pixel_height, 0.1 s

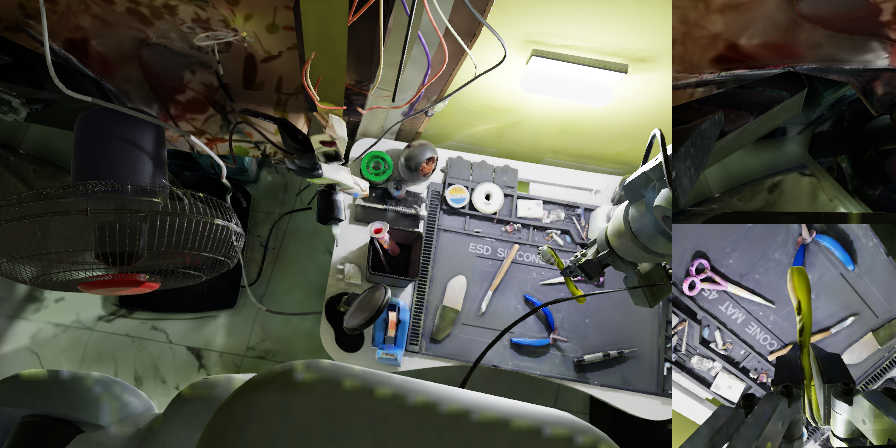R 326 834 137, -12 99 -9, -77 -15 -62, 8. L -451 813 419, 39 82 42, 74 0 -68, 101. Camera 974, 0 97 24, 100 0 0

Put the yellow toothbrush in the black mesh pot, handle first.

R545267151505495507492
